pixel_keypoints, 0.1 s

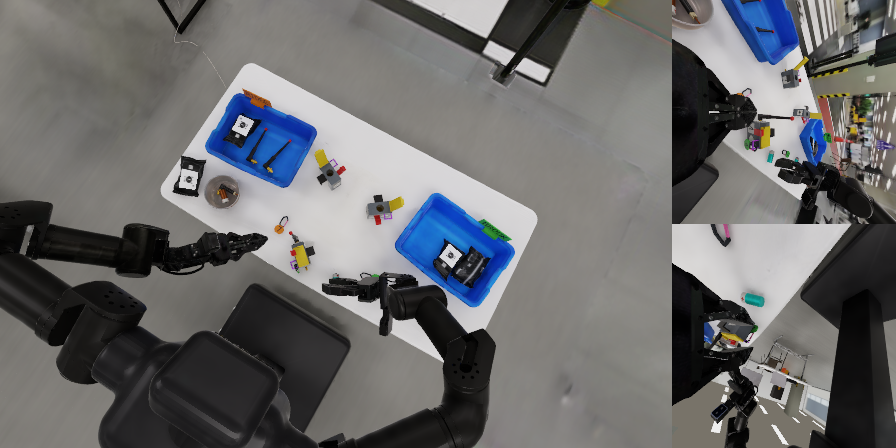R -23 189 1051, -89 0 45, -45 14 -88, 41. L -221 49 1030, 80 -17 58, 33 93 -18, 0. Camera 1152, 0 -17 -98

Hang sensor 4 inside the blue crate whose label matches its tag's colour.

R522586474498576504478591477 L382531505423523505421513505
